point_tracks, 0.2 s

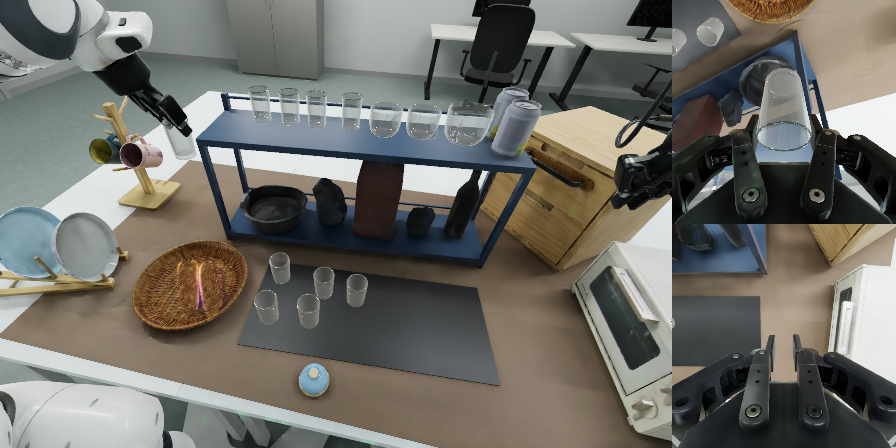R 477 -38 492, 1 54 84, 99 12 -9, 22. L -334 -204 634, 22 42 88, -82 -40 40, 52. Camera 700, 2 -73 -68
0: (701.6, 145.4, 0.391)
1: (613.8, 199.6, 0.494)
2: (641.2, 202.3, 0.491)
10: (130.7, 78.8, 0.528)
11: (167.2, 122.3, 0.648)
12: (188.2, 131.7, 0.619)

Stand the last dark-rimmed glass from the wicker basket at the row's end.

0: (701.6, 145.4, 0.391)
1: (613.7, 199.5, 0.494)
2: (641.2, 202.3, 0.491)
10: (148.9, 57.2, 0.549)
11: (184.1, 105.9, 0.661)
12: (194.5, 108.7, 0.651)
